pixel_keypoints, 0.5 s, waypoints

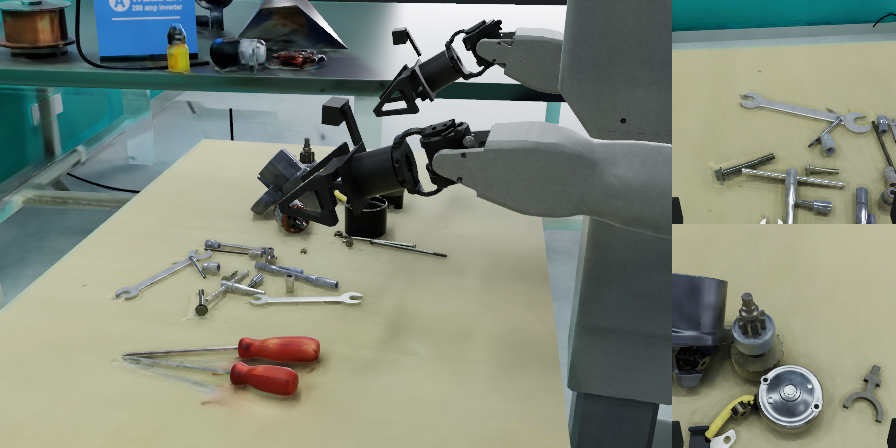R 86 -218 1455, -83 44 33, 17 -36 92, 89. L -48 -41 1053, -89 21 40, 30 -39 87, 89. Camera 536, 0 -92 -39

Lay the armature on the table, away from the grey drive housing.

R578218450548312426538311436
